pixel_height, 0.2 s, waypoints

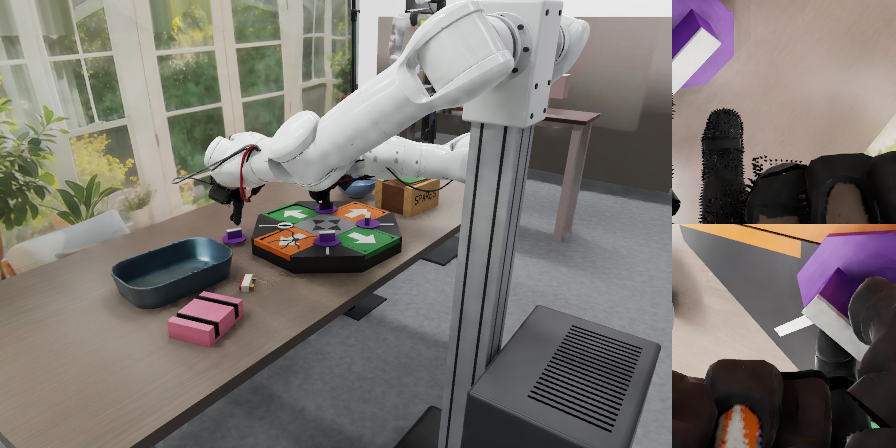R -33 488 1331, 1 100 0, 28 0 -96, 10, tips 0 -145 189, 7 -148 180, 0 -131 118, 8 -123 102, 20 -127 101. L -262 486 1215, 5 99 -12, -39 12 91, 28, tips -31 142 190, -14 168 184, -19 132 96, -3 134 89, 8 132 78. Camera 550, 0 38 92, 100 0 0

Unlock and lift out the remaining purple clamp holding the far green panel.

R324205062500464501490t500500500i500500500 L235219063500500500502t500500500i500500500
